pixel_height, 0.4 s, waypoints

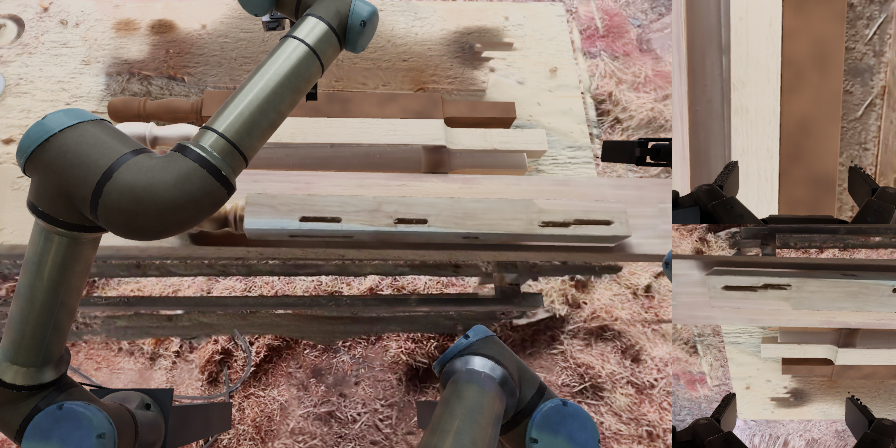R 416 582 314, 0 87 49, -100 0 0, 87. L -40 865 619, 0 96 -28, 0 28 96, 88. Camera 1008, 1 94 33, 100 -1 0

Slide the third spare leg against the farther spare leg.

R636151426500500500501 L311066207531500500500
